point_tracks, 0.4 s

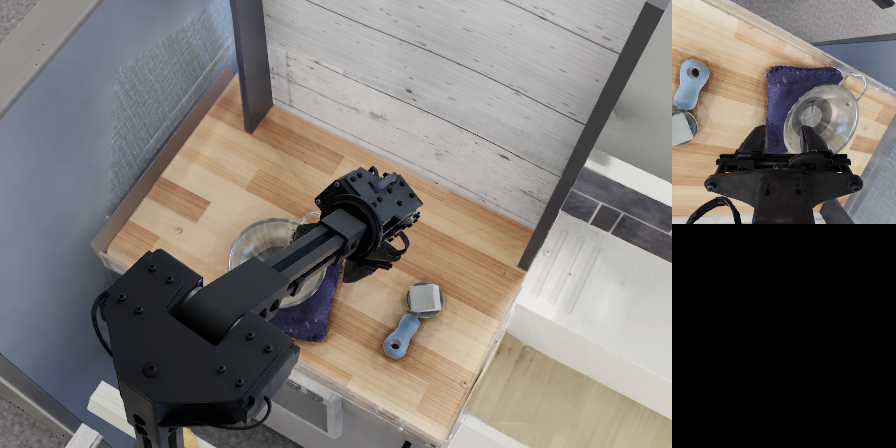R -5 37 828, -33 36 87, -93 -25 -25, 32. Camera 819, 0 -43 -90
0: (377.5, 216.7, 0.724)
1: (355.9, 269.1, 0.835)
2: (305.3, 256.3, 0.822)

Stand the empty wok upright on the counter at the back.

0: (370.8, 222.0, 0.736)
1: (349.6, 273.2, 0.846)
2: (300.7, 261.5, 0.833)
